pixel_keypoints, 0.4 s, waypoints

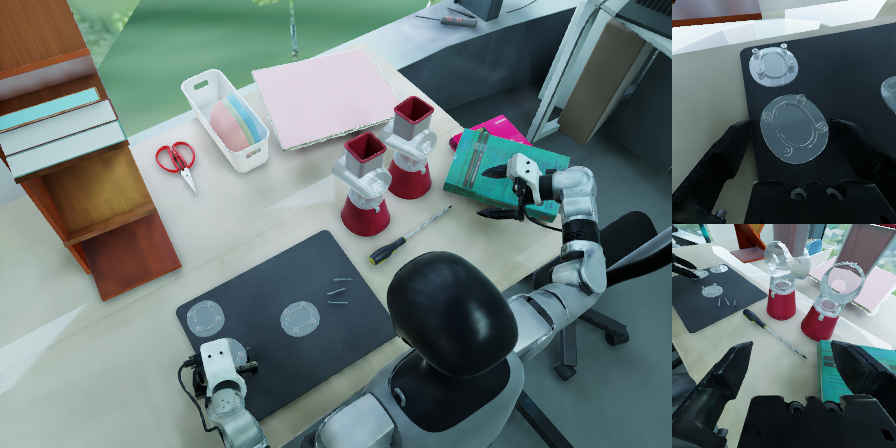R 293 -60 1058, -86 4 52, 22 -87 44, 84. L -211 253 1022, -22 -33 92, 96 -24 14, 84. Camera 1017, 0 -53 -85

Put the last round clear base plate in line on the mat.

R711448500 L391750481418680483360702482
